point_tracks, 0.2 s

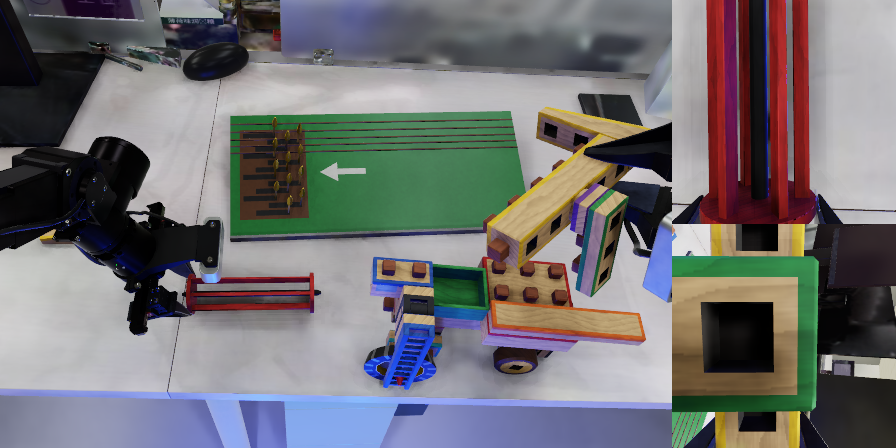R 229 -48 515, -85 -24 46, -14 -75 -65, 31. L -191 86 739, 37 52 77, 4 82 -57, 51. Camera 700, 5 -57 -82
0: (759.1, 199.9, 0.459)
1: (592.8, 192.1, 0.532)
2: (601.5, 144.8, 0.499)
10: (122.6, 245.7, 0.647)
11: (181.4, 318.3, 0.719)
12: (187.5, 268.3, 0.759)

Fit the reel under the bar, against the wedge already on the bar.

0: (759.2, 200.1, 0.459)
1: (595.3, 178.5, 0.522)
2: (598.7, 160.1, 0.509)
10: (123.8, 247.0, 0.650)
11: (183.6, 303.4, 0.735)
12: (186.1, 281.9, 0.752)
